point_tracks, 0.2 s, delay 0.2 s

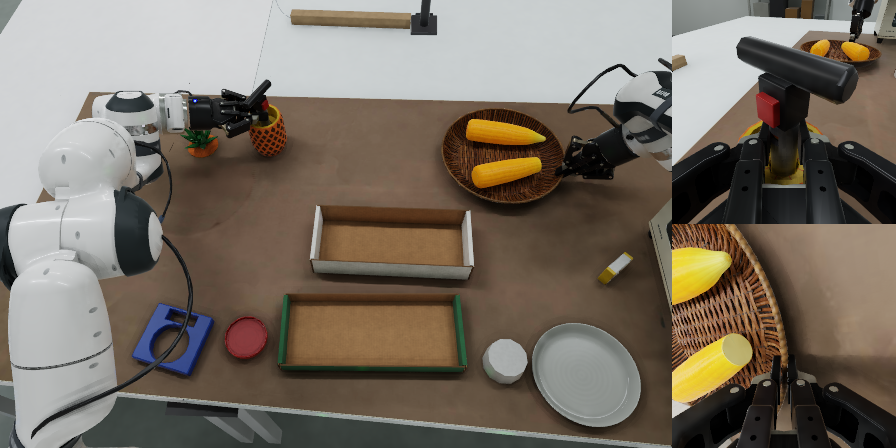R 503 -115 1111, -47 31 83, 80 54 25, 8. L -170 -256 1147, 96 -7 28, 21 82 -53, 25. Camera 949, -6 -52 -85
0: (612.3, 148.7, 1.012)
1: (557.9, 168.5, 1.107)
2: (566.7, 175.8, 1.115)
10: (208.2, 113.3, 1.114)
11: (263.3, 119.7, 1.135)
12: (260.7, 106.0, 1.159)

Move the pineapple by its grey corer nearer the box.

0: (620.2, 147.9, 1.009)
1: (566.1, 167.6, 1.106)
2: (572.2, 172.6, 1.112)
10: (208.2, 113.3, 1.114)
11: (262.6, 115.8, 1.142)
12: (261.4, 109.7, 1.152)
